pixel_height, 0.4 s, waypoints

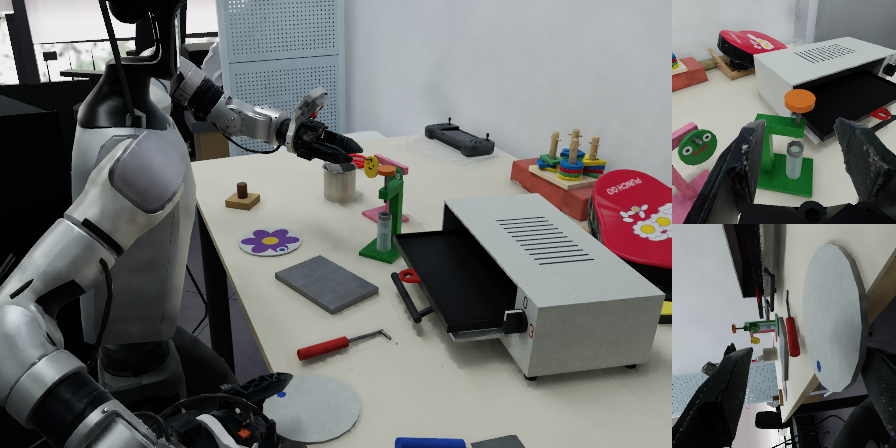R -60 481 548, 65 15 74, -10 99 -11, 68. L 26 334 1004, 90 18 -40, -40 -2 -92, 49. Camera 510, 0 42 91, 100 0 0

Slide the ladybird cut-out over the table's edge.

R281421005512500491498 L352154176500500500501
